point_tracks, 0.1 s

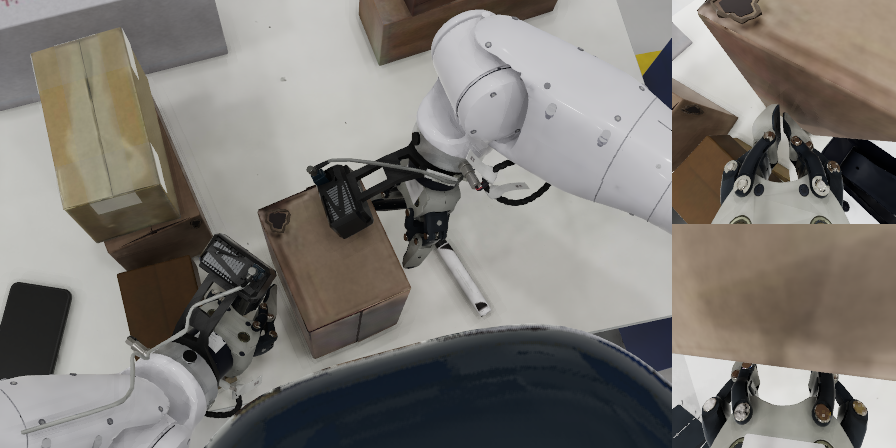R 72 12 946, -25 61 76, -29 -79 54, 70. L -74 73 934, 48 -47 74, 81 56 -16, 0. Camera 1045, 0 -28 -96
0: (437.9, 163.4, 0.856)
1: (414.6, 267.6, 0.922)
2: (388.1, 203.0, 0.970)
10: (204.2, 354.6, 0.845)
11: (276.1, 295.4, 0.932)
12: (261.5, 284.9, 0.935)

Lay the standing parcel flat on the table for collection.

0: (433.3, 167.9, 0.860)
1: (410.6, 271.3, 0.926)
2: (384.5, 206.9, 0.975)
10: (210.4, 351.7, 0.850)
11: (281.1, 293.3, 0.937)
12: (266.6, 282.9, 0.941)
